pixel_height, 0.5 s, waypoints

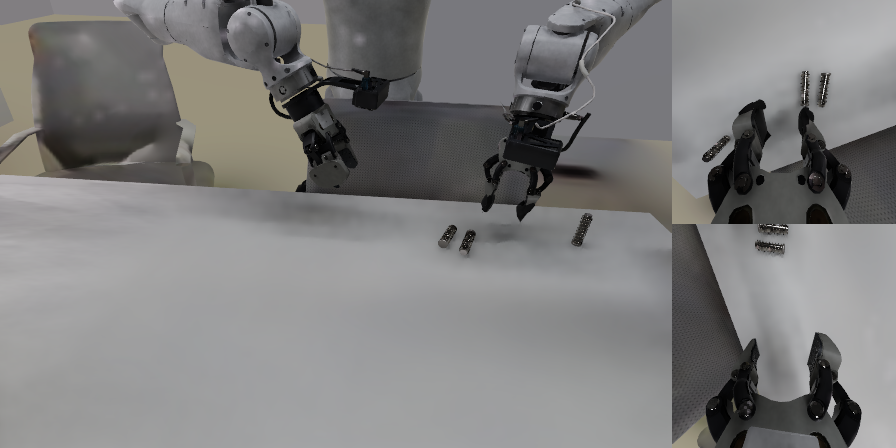R 22 312 621, 52 83 -20, -35 0 -94, 72. L 281 350 576, -22 89 -39, -88 -1 48, 41. Camera 417, 1 55 83, 100 -2 0

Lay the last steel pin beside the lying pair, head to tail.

R345174105500500500501 L596192088472502514501
